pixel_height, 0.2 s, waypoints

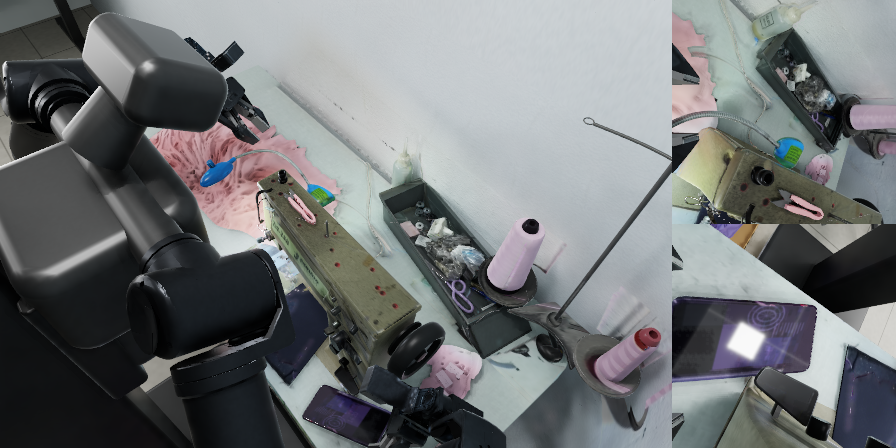R 87 957 266, -44 88 18, 39 0 92, 96. L -171 713 803, 68 67 -30, -40 0 -91, 37. Camera 1012, 0 79 61, 100 0 0

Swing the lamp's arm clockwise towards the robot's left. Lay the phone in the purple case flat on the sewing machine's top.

R379422046500500500501 L260136289500500500501
